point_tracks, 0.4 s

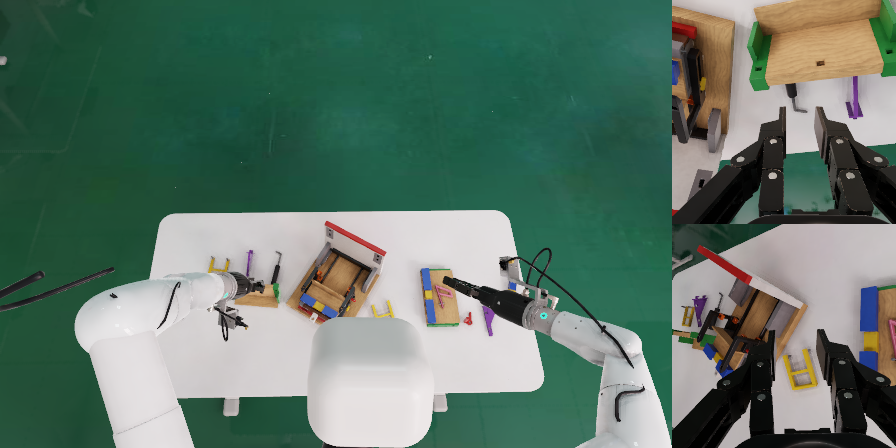R 306 153 1228, -57 -22 79, 77 19 61, 32. L -228 167 1322, 16 8 98, -96 -23 18, 22. Camera 1393, 1 -47 -88
0: (489.2, 297.0, 1.133)
1: (445.3, 280.4, 1.212)
2: (457.4, 282.6, 1.244)
10: (240.9, 284.5, 1.204)
11: (249.3, 280.5, 1.326)
12: (263.0, 284.3, 1.319)

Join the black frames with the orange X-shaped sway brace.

0: (489.1, 297.0, 1.133)
1: (445.3, 280.4, 1.212)
2: (457.4, 282.6, 1.244)
10: (218.2, 290.1, 1.207)
11: (226.6, 286.0, 1.328)
12: (241.1, 288.7, 1.322)
